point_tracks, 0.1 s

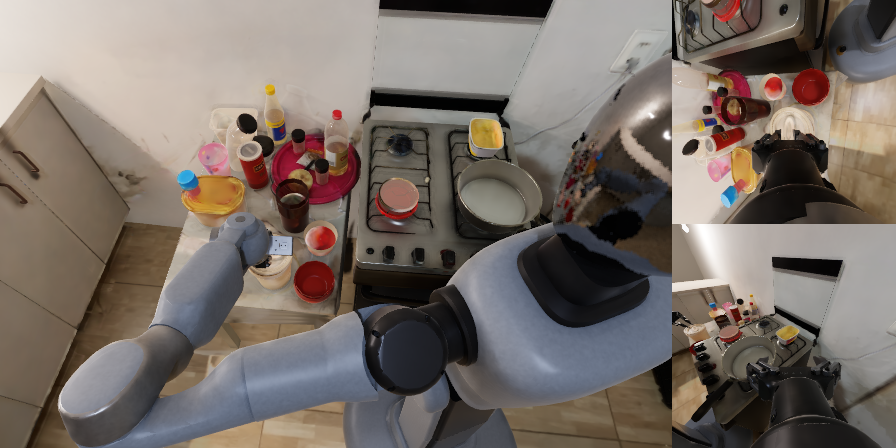R 616 -173 965, -54 -20 81, 74 -58 35, 102. L -172 70 1062, 2 12 99, -3 99 -12, 27. Camera 1113, 0 -52 -85
0: (655.8, 154.4, 0.867)
1: (582.4, 164.7, 0.944)
2: (608.9, 138.2, 0.986)
10: (260.5, 248.1, 0.942)
11: (269.5, 259.8, 1.059)
12: (270.4, 241.8, 1.064)

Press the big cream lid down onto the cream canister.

10: (259.6, 233.8, 0.952)
11: (267.3, 253.7, 1.061)
12: (268.8, 236.0, 1.074)
